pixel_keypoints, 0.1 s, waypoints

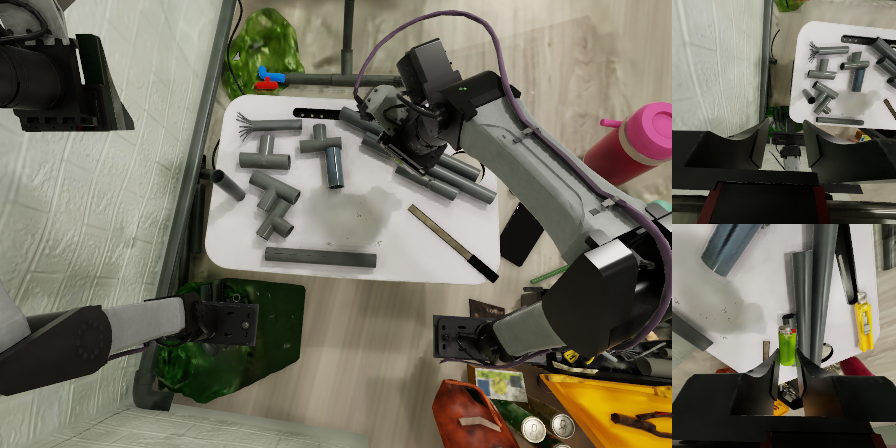R 146 -117 655, -18 2 98, 56 -82 12, 24. L -307 -138 460, 4 -27 96, 100 1 -4, 54. Camera 712, -3 -22 -98

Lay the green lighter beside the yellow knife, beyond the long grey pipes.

R635354528597396523601383520 L188341500299345500242343500
